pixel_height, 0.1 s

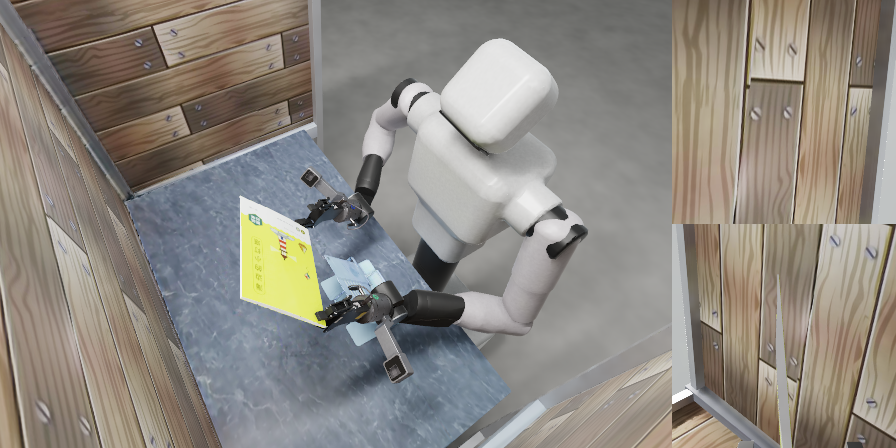R -68 745 526, -50 -65 -57, -60 74 -31, 44. L -31 658 248, -58 -72 -38, 66 -69 29, 7. Camera 1075, 0 83 56, 100 0 0

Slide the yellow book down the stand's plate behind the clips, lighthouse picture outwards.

R307213324503497500501 L319317416500500500493
